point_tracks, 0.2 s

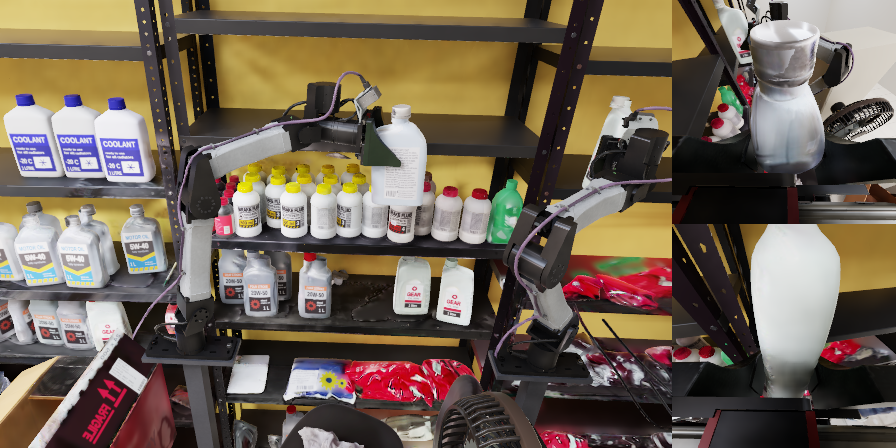R 654 -145 1112, 22 -49 84, 97 13 -18, 53. L 138 -154 1030, 96 18 -20, -26 49 -83, 63. Camera 986, 2 -88 -47
0: (623.8, 184.3, 1.011)
1: (592.2, 162.0, 1.119)
2: (625.4, 165.1, 1.105)
10: (345.9, 146.7, 1.054)
11: (395.2, 161.8, 0.995)
12: (400.9, 148.2, 1.064)

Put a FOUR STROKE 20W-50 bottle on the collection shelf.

0: (628.2, 180.9, 1.011)
1: (605.3, 159.8, 1.116)
2: (623.8, 161.6, 1.107)
10: (350.6, 153.9, 1.065)
11: (400.0, 168.5, 1.022)
12: (403.4, 162.3, 1.059)
